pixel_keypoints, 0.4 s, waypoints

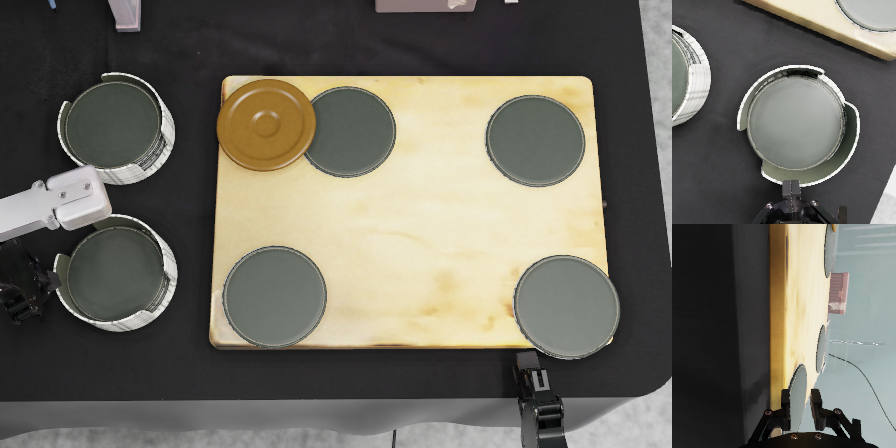R 182 142 819, -11 -79 61, -5 -61 -79, 19. L -287 58 855, 26 18 95, 40 87 -28, 0. Camera 873, -2 -29 -96

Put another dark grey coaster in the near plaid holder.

R764892501738753503747722499 L139562500216600500210574500
